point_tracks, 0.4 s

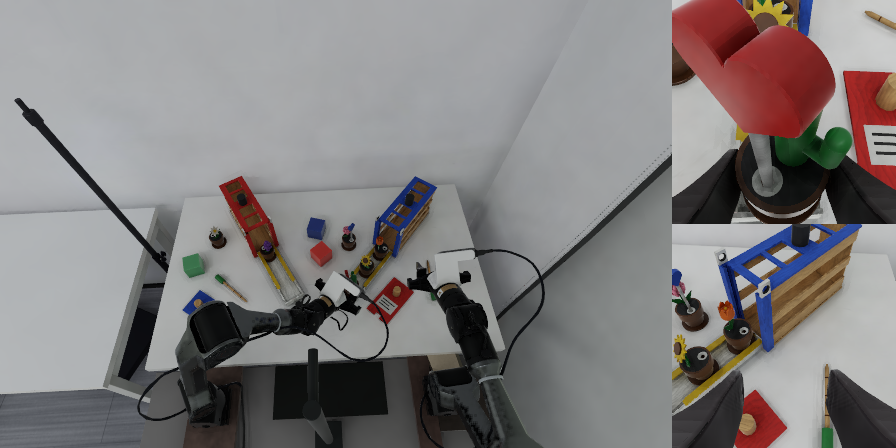R 232 107 894, -9 -36 93, 99 -12 5, 45. L 40 184 1039, 54 -22 81, 78 50 -38, 45. Camera 1032, -2 -56 -83
0: (446.9, 292.9, 0.783)
1: (416.1, 268.5, 0.893)
2: (441.5, 265.4, 0.896)
10: (326.7, 304.4, 0.941)
11: (358.7, 293.9, 1.026)
12: (340.9, 281.3, 1.051)

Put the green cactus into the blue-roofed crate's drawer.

0: (446.9, 292.8, 0.783)
1: (416.1, 268.4, 0.893)
2: (441.4, 265.3, 0.896)
10: (329.7, 301.4, 0.942)
11: (361.6, 290.8, 1.026)
12: (344.8, 278.7, 1.050)
